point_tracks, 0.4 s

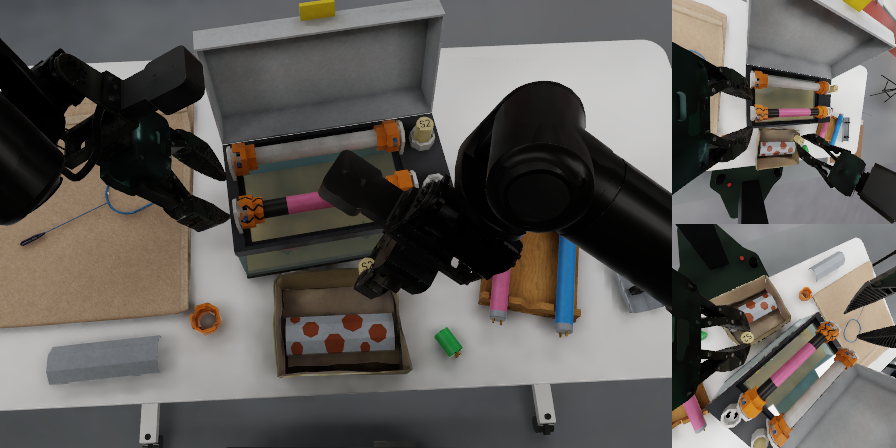R 45 59 747, -28 22 93, 49 -80 34, 24. L -142 -33 722, 50 33 80, 18 87 -47, 54. Camera 824, -1 -41 -91
0: (407.4, 253.4, 0.635)
1: (362.5, 283.2, 0.740)
2: (378.3, 255.3, 0.754)
10: (150.0, 157.5, 0.626)
11: (225.3, 223.3, 0.705)
12: (220.4, 173.5, 0.739)

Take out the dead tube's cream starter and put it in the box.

0: (397.7, 277.7, 0.672)
1: (357.7, 298.5, 0.779)
2: (373.4, 277.7, 0.791)
10: (150.0, 157.4, 0.626)
11: (225.4, 223.2, 0.705)
12: (220.4, 173.5, 0.739)
